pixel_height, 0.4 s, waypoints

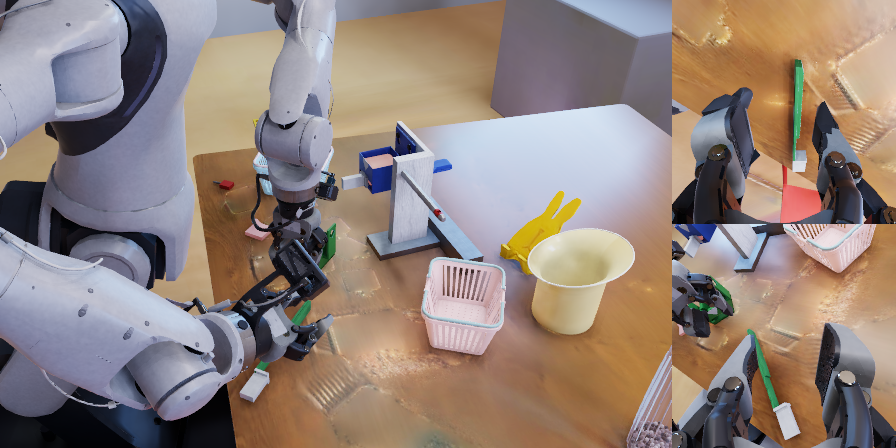R -30 629 664, 60 36 72, 60 39 -70, 46. L -59 727 884, 1 100 0, 90 -1 -43, 42. Camera 822, 0 59 81, 100 0 0

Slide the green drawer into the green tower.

R312313193500500500499 L299294066500500500501
